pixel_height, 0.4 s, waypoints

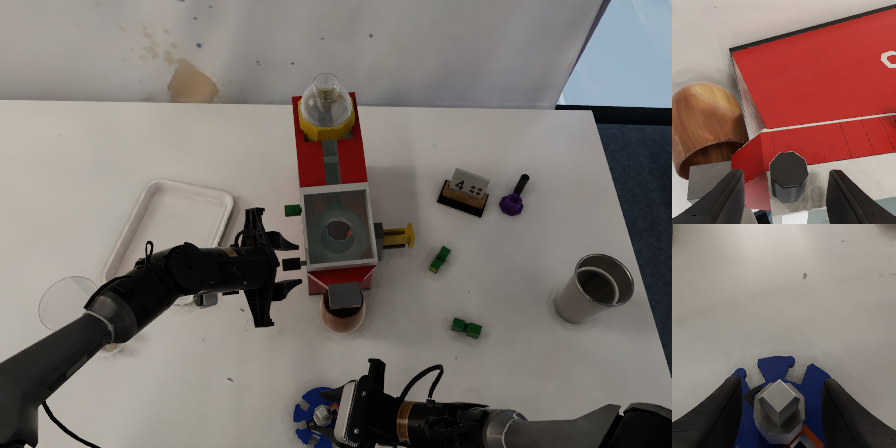R -7 790 140, -80 57 20, 25 1 97, 41. L -61 700 335, 55 73 40, -10 -42 90, 45. Camera 854, 1 86 50, 100 -1 0

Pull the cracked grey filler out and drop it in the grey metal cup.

R356417096500498499501 L275275179512512508501
